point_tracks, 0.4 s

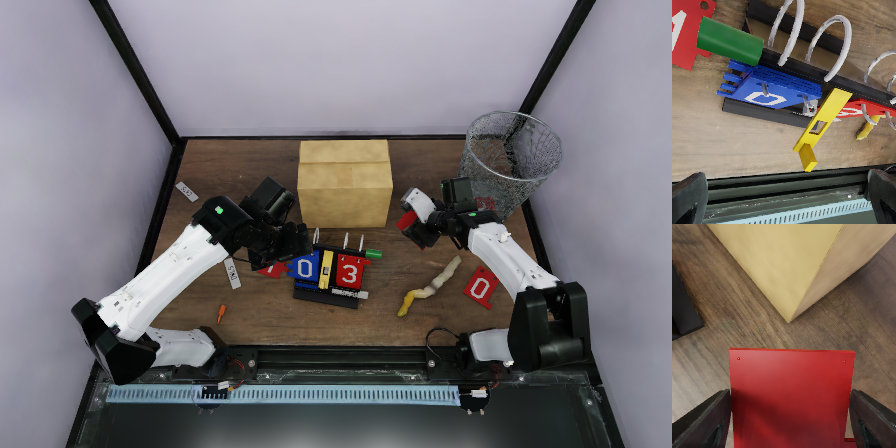R 200 -2 959, -40 0 92, 63 -73 27, 64. L -98 66 809, 33 31 89, 92 -31 -24, 84. Camera 959, -1 -52 -86
0: (444.0, 223.2, 0.849)
1: (403.8, 235.2, 0.947)
2: (422.2, 211.7, 0.970)
10: (263.6, 239.4, 0.702)
11: (312.7, 247.1, 0.797)
12: (270.6, 261.0, 0.822)

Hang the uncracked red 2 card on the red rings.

0: (438.9, 226.9, 0.807)
1: (393.7, 225.6, 0.894)
2: (400.8, 210.2, 0.901)
10: (257.2, 217.6, 0.710)
11: (318.9, 217.8, 0.775)
12: (283.8, 248.3, 0.819)
